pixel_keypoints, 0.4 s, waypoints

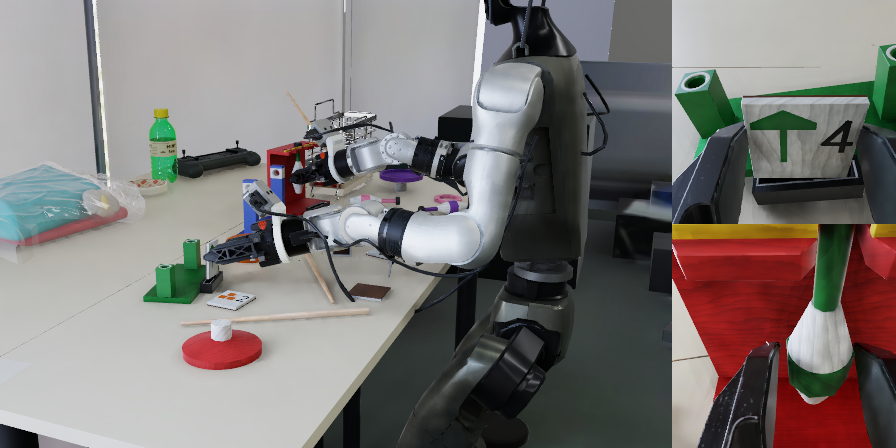R -70 -89 1540, -80 20 57, 53 -23 82, 32. L -168 42 1132, -96 21 16, 14 -11 98, 45. Camera 400, 0 -96 -27

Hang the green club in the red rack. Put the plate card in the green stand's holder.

R514408500457434502470428499 L463527503389547500377559510
